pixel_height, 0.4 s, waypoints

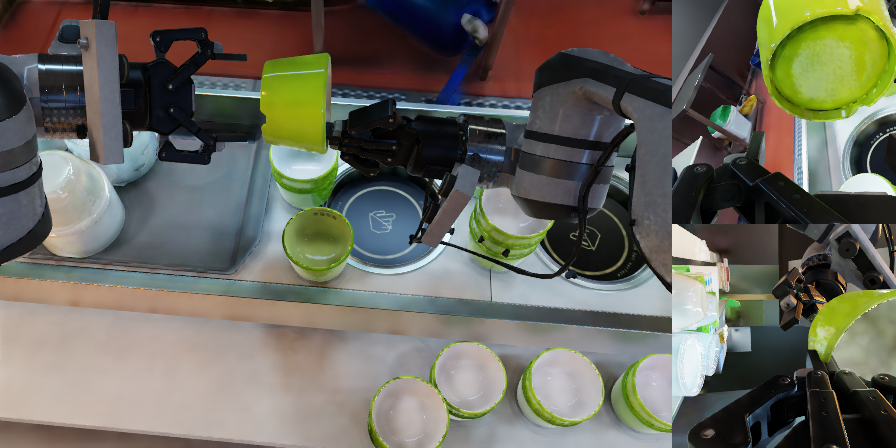R -21 548 427, -99 -14 5, 14 -99 -1, 5. L -106 521 457, 92 30 25, -4 71 -71, 88. Camera 961, 0 88 48, 100 0 0

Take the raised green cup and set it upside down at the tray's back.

R318134414500500500495 L277100433500500500500
